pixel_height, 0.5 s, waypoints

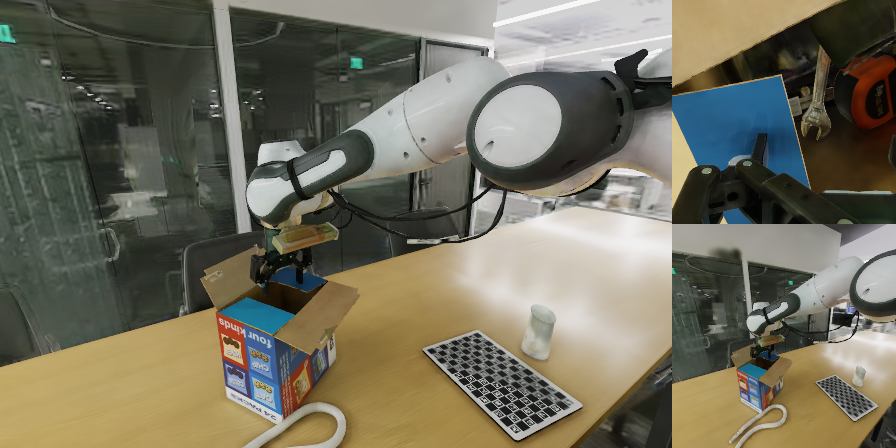R -135 376 695, -5 100 6, -78 0 -63, 88. Camera 608, -1 30 95, 100 3 0

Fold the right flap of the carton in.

R274275272498521509500
